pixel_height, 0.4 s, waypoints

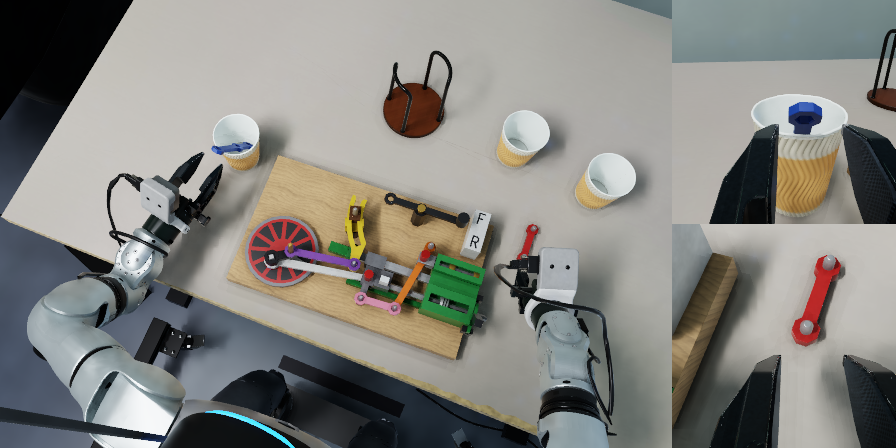R 289 896 236, 5 67 74, 100 -1 -6, 28. L -189 847 388, 54 -8 84, 84 -2 -54, 31. Camera 944, 0 94 33, 100 0 0

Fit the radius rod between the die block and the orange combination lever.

R532273049500500500499 L215154099500500500499
